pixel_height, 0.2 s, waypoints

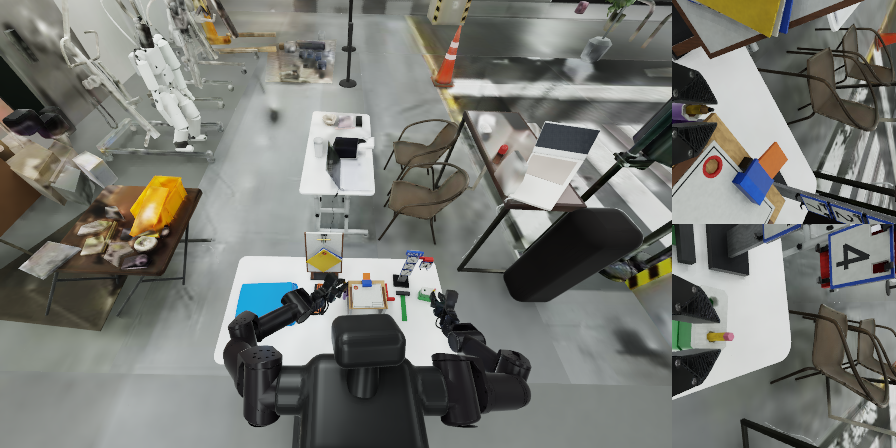R 537 1291 561, 12 58 80, 99 0 -16, 24. L 65 1253 605, 57 55 62, 74 -1 -68, 17. Camera 1420, 1 79 62, 100 -2 0

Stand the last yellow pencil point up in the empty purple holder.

R436295129500500500501 L344283169501500500501
